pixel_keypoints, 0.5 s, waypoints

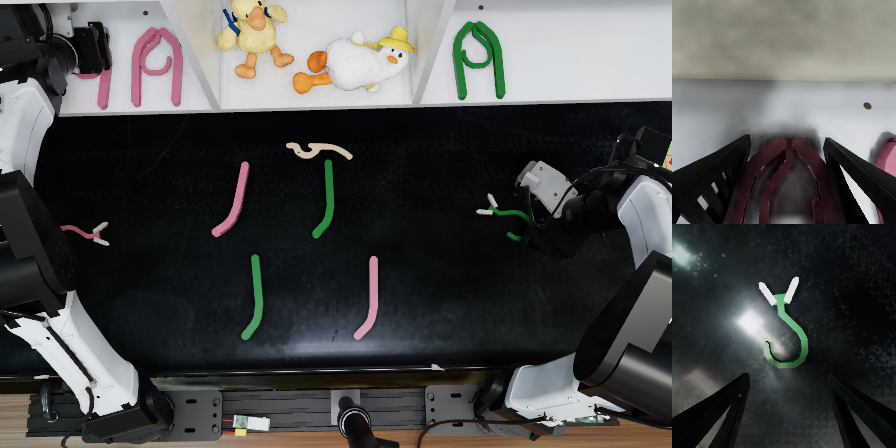R 317 4 878, -23 15 96, 66 -70 27, 67. L -390 -292 872, -2 -55 83, 100 -2 1, 65. Camera 891, 1 -24 -97

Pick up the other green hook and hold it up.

R767507505681533487706458486 L217254502275217502223219502
